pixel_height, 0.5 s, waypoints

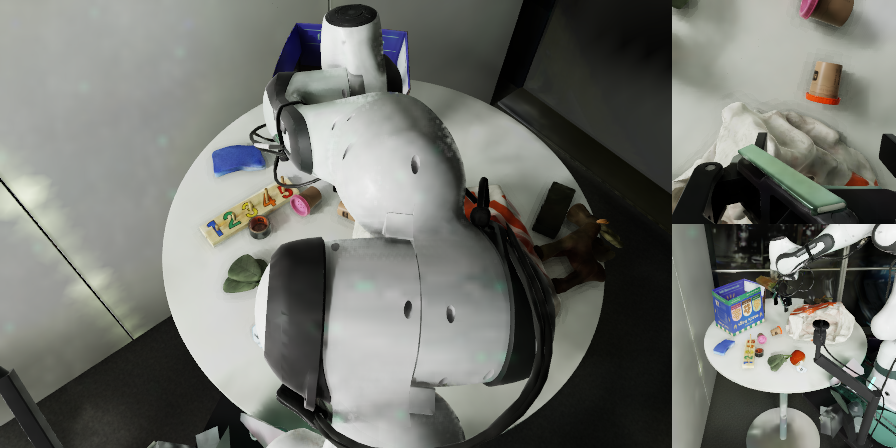R 36 802 619, 5 100 0, 34 -2 94, 88. Camera 981, 0 84 54, 100 0 0

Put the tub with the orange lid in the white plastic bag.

R350190088501525505500
